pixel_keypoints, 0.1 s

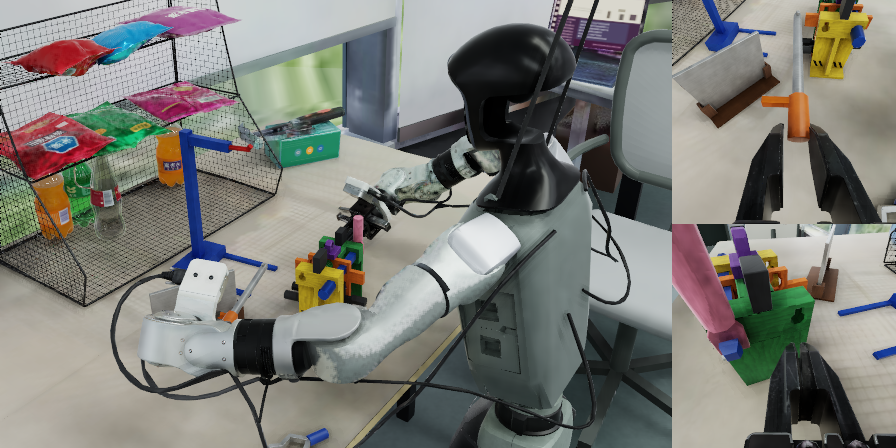R 4 43 1234, -62 65 -44, -74 -32 58, 3. L -148 137 964, 20 9 98, 97 14 -21, 16. Camera 710, 0 -87 -49

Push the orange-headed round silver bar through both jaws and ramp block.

R545470500506541501498536499 L357665505402661504388657502
